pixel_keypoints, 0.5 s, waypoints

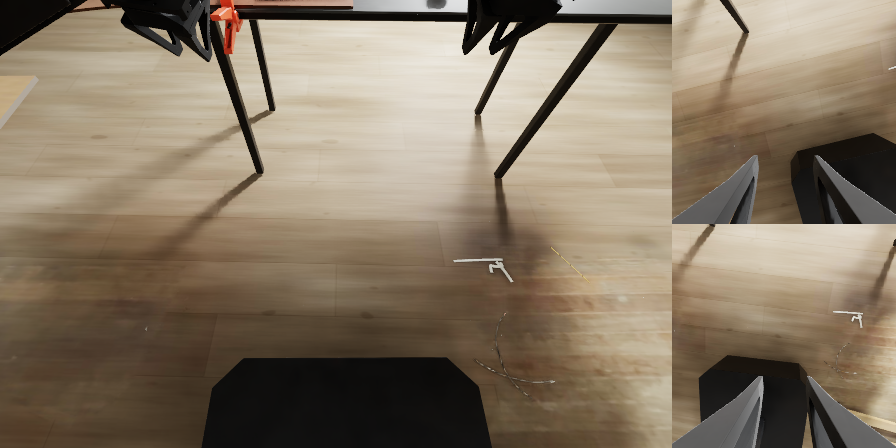R 186 -230 380, -8 31 95, 99 -5 10, 34. L -201 -243 414, 5 26 96, 97 23 -11, 43. Base. Camera 317, 0 -51 -86

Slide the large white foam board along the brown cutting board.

R660091499586222483624226483 L323094496394221477357213483 B500500500
